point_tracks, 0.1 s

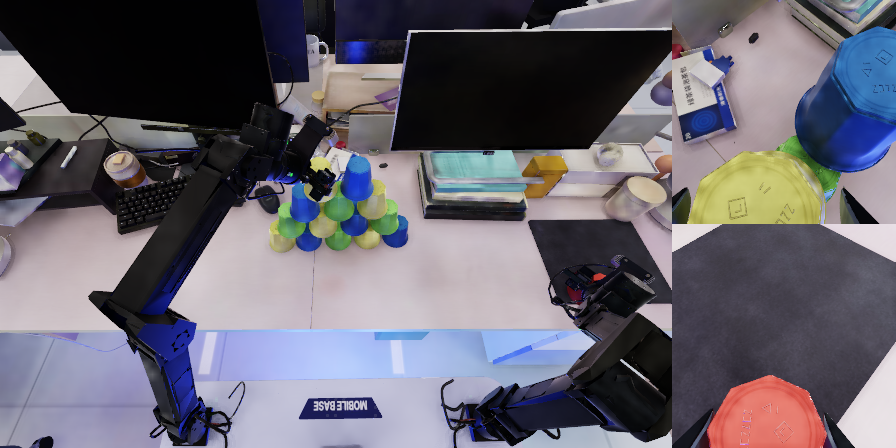R 633 148 775, 62 -16 77, 66 64 -40, 52. L -36 -106 673, 50 -5 86, 71 60 -38, 71. Camera 805, 0 -53 -85
0: (599.6, 302.7, 0.683)
1: (584.6, 274.9, 0.789)
2: (614.0, 296.3, 0.761)
10: (281.7, 167.0, 0.569)
11: (334.2, 185.1, 0.656)
12: (304.4, 161.6, 0.690)

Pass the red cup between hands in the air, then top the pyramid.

0: (605.7, 300.3, 0.660)
1: (590.2, 273.1, 0.766)
2: (615.9, 290.6, 0.743)
10: (273.9, 165.9, 0.550)
11: (329.0, 184.3, 0.637)
12: (298.4, 160.2, 0.671)
